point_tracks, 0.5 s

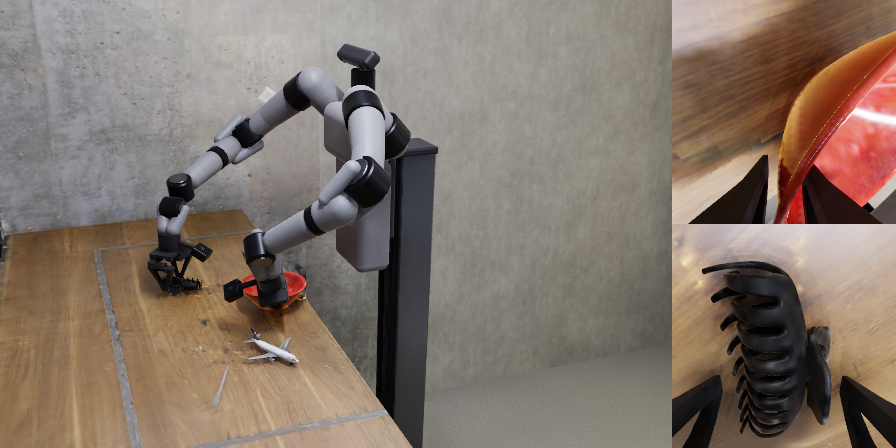R -421 146 1957, -1 94 34, -28 33 -90, 75. L -141 188 1820, 10 57 81, -16 -80 58, 20. Base. Camera 836, 0 -94 -34
0: (169.3, 237.2, 1.916)
1: (180.9, 273.7, 2.000)
2: (163.3, 288.2, 1.915)
10: (268.5, 276.7, 1.722)
11: (276.0, 295.6, 1.832)
12: (278.0, 309.9, 1.808)
base: (0.000, 0.000, 0.000)

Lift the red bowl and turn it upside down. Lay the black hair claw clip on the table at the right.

0: (169.8, 238.0, 1.918)
1: (179.7, 276.1, 1.991)
2: (166.3, 287.2, 1.926)
10: (267.8, 276.4, 1.722)
11: (275.6, 298.9, 1.825)
12: (276.6, 306.1, 1.813)
